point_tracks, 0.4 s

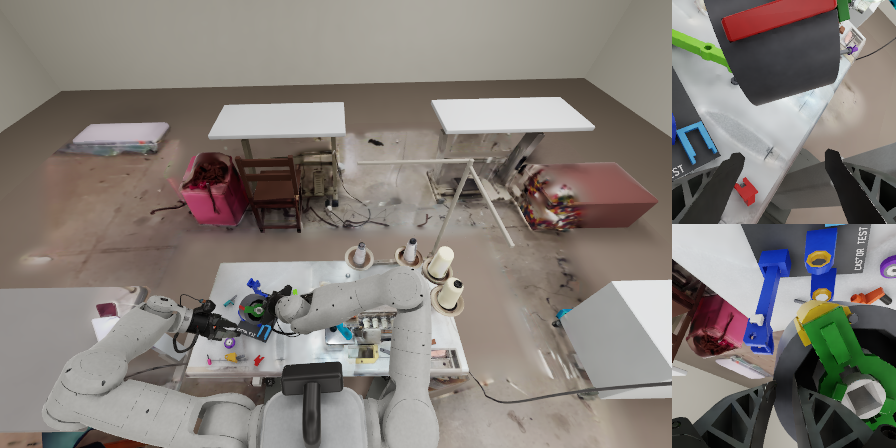R -253 275 1010, -59 5 81, -54 71 -44, 13. L -355 374 989, 76 38 53, 50 18 -84, 60. Camera 1216, -2 -66 -75
0: (280.2, 306.0, 0.913)
1: (269.0, 296.2, 1.017)
2: (263.1, 303.7, 1.003)
10: (201.5, 323.0, 0.925)
11: (238.2, 335.2, 0.956)
12: (233.7, 323.9, 1.023)

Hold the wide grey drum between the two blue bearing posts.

0: (280.5, 304.2, 0.913)
1: (268.2, 295.5, 1.014)
2: (264.6, 300.1, 1.006)
10: (208.6, 314.4, 0.918)
11: (248.5, 319.7, 0.950)
12: (239.6, 313.9, 1.024)
